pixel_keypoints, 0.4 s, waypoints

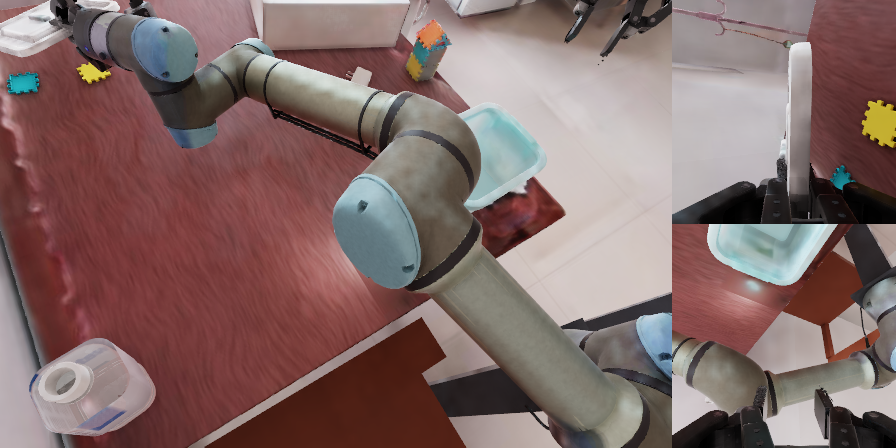R 328 -237 511, -48 85 20, 85 51 -10, 42. L -471 -340 692, -80 -35 48, 16 65 74, 13. Camera 686, 17 -45 -88

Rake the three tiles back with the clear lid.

R817111496735207499776239500 L265220502233217495226199509
